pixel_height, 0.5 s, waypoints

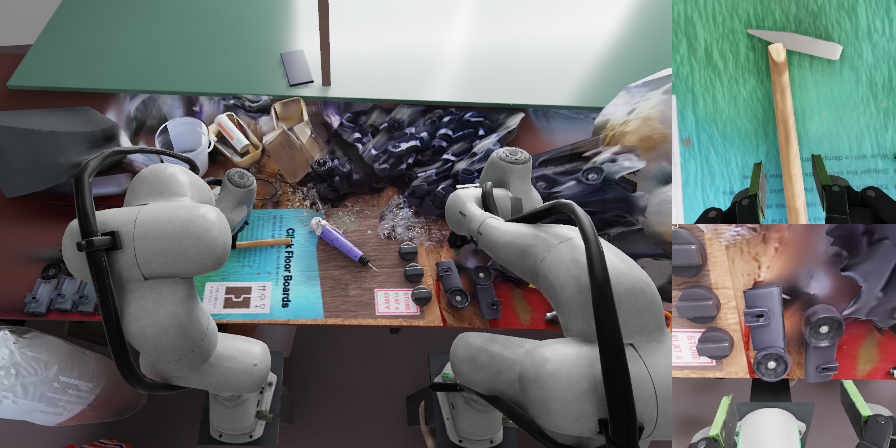R 362 952 431, 3 99 -17, 99 0 16, 87. L -346 1090 531, -31 95 -3, -9 1 100, 43. Camera 1146, -1 88 48, 100 1 0

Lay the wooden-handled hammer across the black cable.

R472250194500500500501 L231246017500500500460
